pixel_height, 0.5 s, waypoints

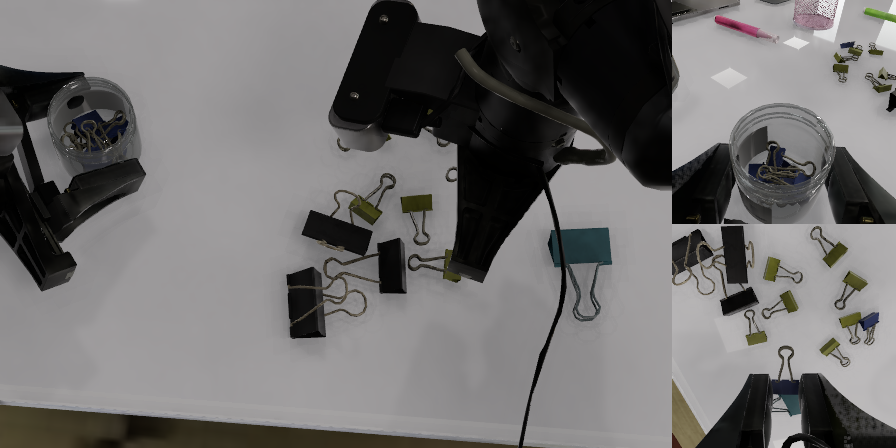R 127 765 299, 0 100 0, 34 0 94, 15. L -109 825 348, 78 41 47, 52 -2 -85, 50. Camera 853, 5 94 33, 100 -5 0

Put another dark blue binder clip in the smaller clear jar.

R234109105527465539494 L093136028500500500494
